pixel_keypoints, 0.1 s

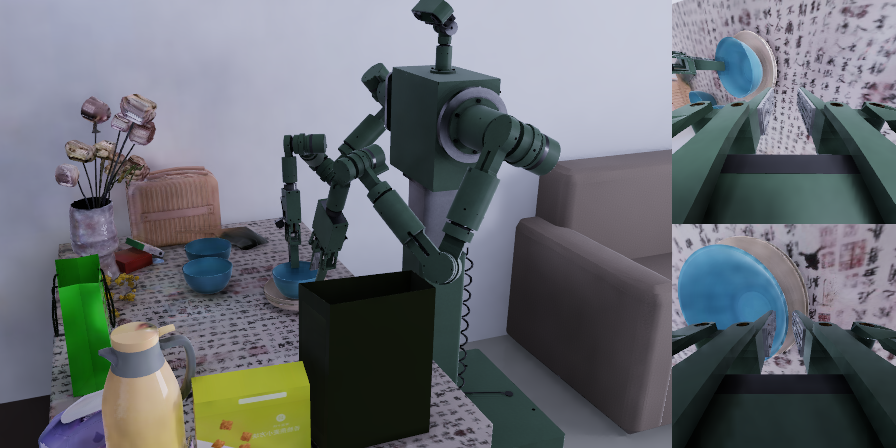R -123 110 2062, 4 98 18, -23 -16 96, 21. L -47 120 1789, -19 70 69, 40 70 -59, 30. Base. Camera 903, 0 -94 -34

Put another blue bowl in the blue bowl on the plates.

R456484498460547496457542500 L490522500487583499477557501
